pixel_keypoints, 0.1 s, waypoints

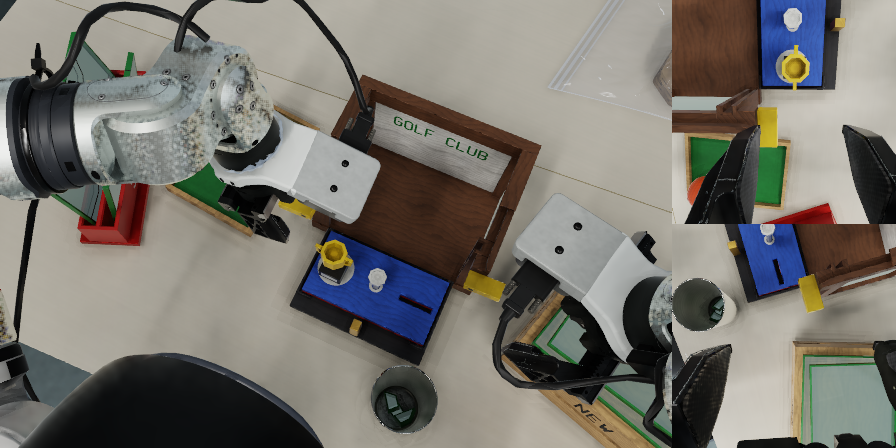R 158 64 500, -32 7 94, 65 -71 27, 83. L -36 -12 559, 25 43 87, -40 86 -31, 47. Camera 681, 0 -36 -93

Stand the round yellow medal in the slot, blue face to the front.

R833642501666707500744549502 L371326433411515442452405448
